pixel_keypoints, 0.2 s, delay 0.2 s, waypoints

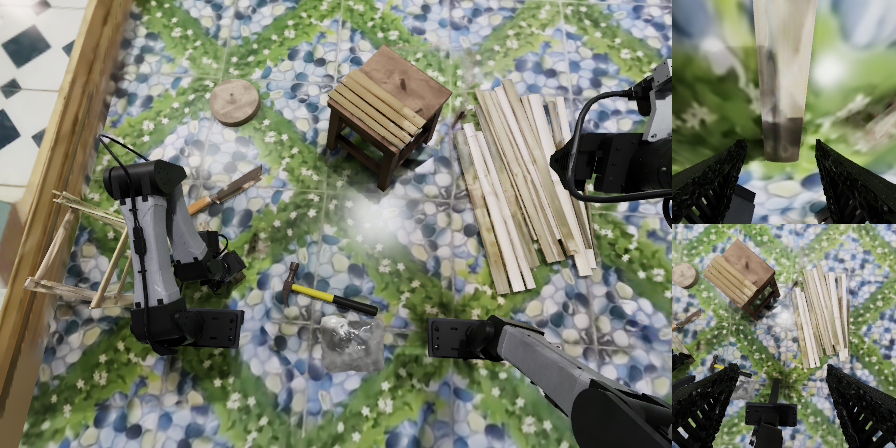R 350 -86 420, 3 -24 97, 100 2 -2, 94. L -334 151 973, -2 18 98, 77 -62 14, 73. Camera 1005, -2 -22 -97

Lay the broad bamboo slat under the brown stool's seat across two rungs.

L383570511407559508385584510
